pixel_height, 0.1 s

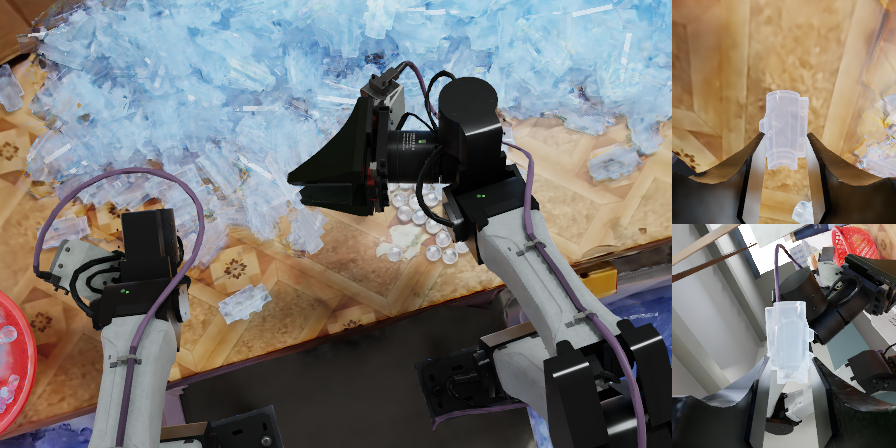R -34 833 196, -99 13 4, 11 92 -38, 32. L -232 1036 83, -41 90 13, 34 2 94, 32. Camera 1058, 0 98 18, 100 0 0

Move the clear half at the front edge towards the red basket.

R302190227498496501490 L156304022500500500489
